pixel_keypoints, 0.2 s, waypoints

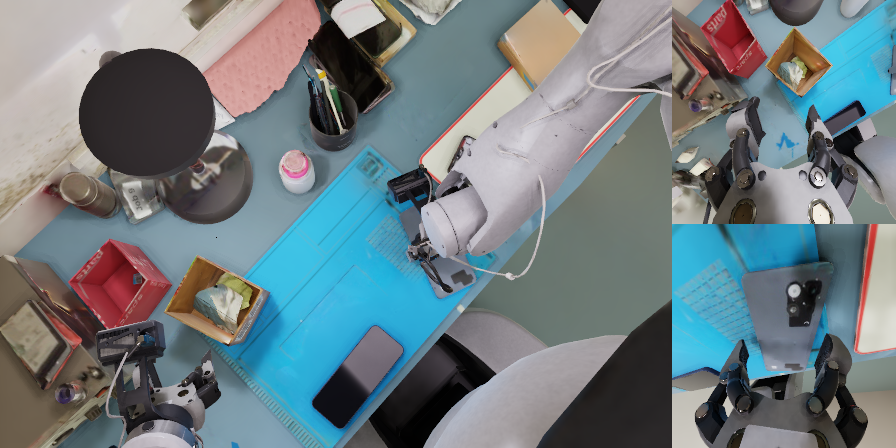R 174 38 993, 0 18 98, 91 -41 7, 97. L -199 185 735, -12 -33 93, 97 -23 4, 59. Camera 998, 0 -17 -99

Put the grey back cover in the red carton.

R612517501580545503618520500 L334804500379700500317724500
